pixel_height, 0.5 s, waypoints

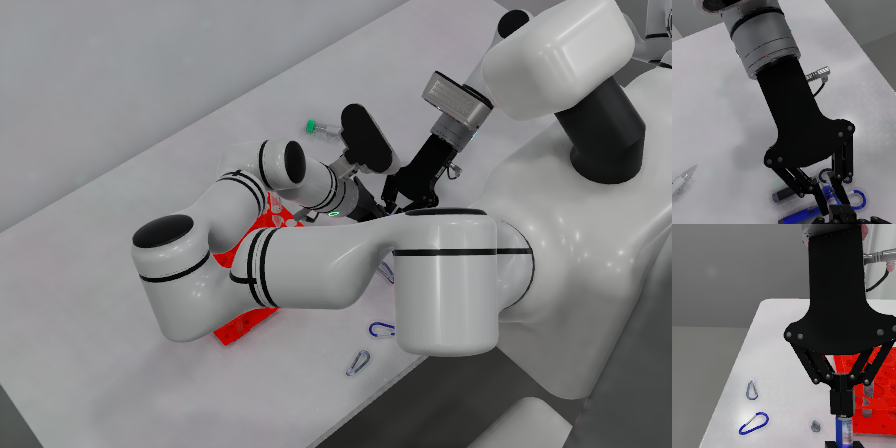R 80 1021 787, -59 58 -56, -69 0 72, 13. L 62 989 770, 42 81 42, 44 22 -87, 1. Camera 1118, 0 80 60, 100 0 0

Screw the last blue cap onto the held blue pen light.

R391215094508488500487 L373211145496494498526
